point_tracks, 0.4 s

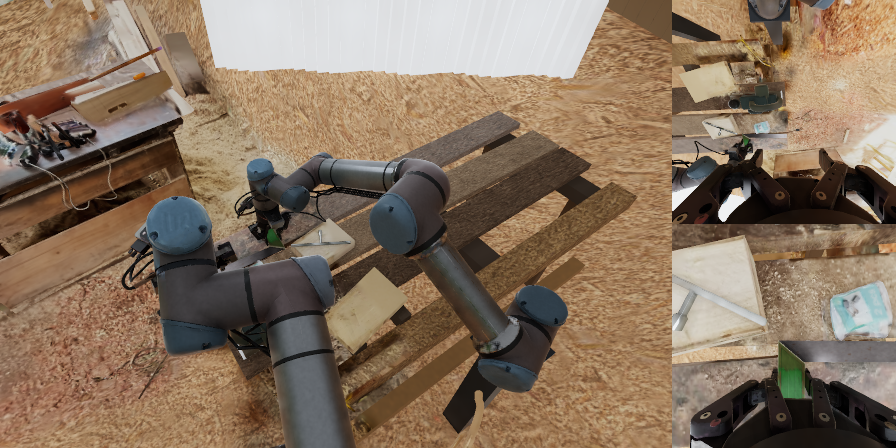R -216 50 1358, 0 67 74, -87 36 -33, 42. L -271 102 784, -24 33 91, -86 37 -36, 88. Camera 1056, 0 -67 -74
0: (268.1, 214.4, 1.269)
1: (280.8, 235.3, 1.368)
2: (263.9, 242.1, 1.348)
10: (192.4, 261.2, 0.674)
11: (170.2, 287.7, 0.764)
12: (224.1, 264.7, 0.803)

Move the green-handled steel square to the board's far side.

0: (266.1, 210.1, 1.267)
1: (273.5, 233.6, 1.360)
2: (267.7, 235.9, 1.353)
